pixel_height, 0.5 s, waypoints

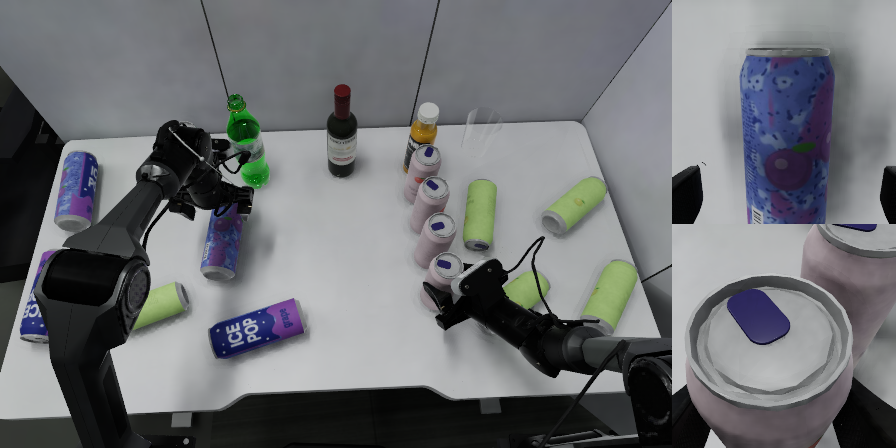R 185 776 295, -51 53 67, 80 1 60, 57. L -223 771 423, 0 100 2, 100 0 -5, 96. Camera 870, 0 89 46, 100 0 0

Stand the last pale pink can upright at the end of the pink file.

R442273103506499503485 L219214098501500500501
